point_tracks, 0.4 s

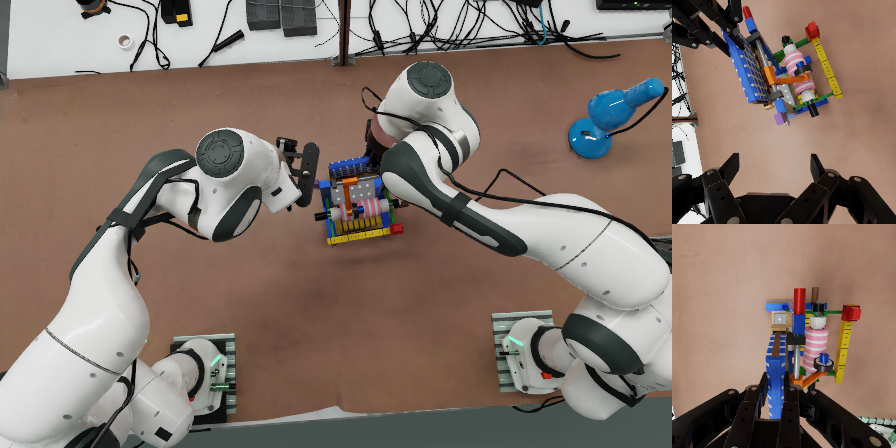R 83 -159 891, -16 18 97, 18 97 -15, 22. L -102 -111 850, 19 -3 98, -19 98 7, 88. Camera 1203, 0 -14 -99
0: (384.0, 139.1, 0.775)
1: (368.1, 150.9, 0.894)
2: (371.4, 167.3, 0.888)
10: (274.2, 170.7, 0.732)
11: (288.3, 199.1, 0.853)
12: (296.7, 153.5, 0.846)

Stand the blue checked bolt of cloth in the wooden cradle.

0: (383.5, 140.6, 0.783)
1: (368.4, 156.6, 0.900)
2: (370.0, 164.3, 0.897)
10: (274.2, 171.1, 0.732)
11: (288.2, 199.5, 0.854)
12: (296.5, 153.7, 0.846)
